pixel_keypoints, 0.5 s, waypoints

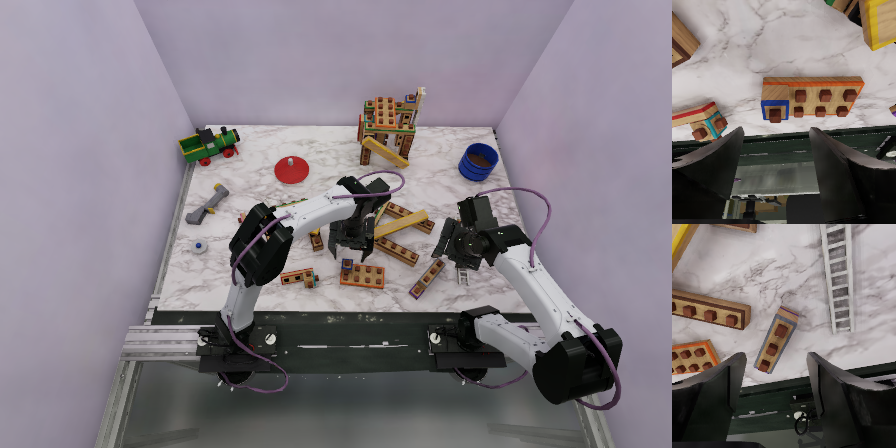R 301 89 904, -2 8 100, 93 38 -1, 66. L 36 86 930, -1 48 88, 99 10 -5, 68. Camera 939, 2 -48 -87

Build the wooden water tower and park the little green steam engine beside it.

R628549500597541500624557500 L515518501527549501498544500
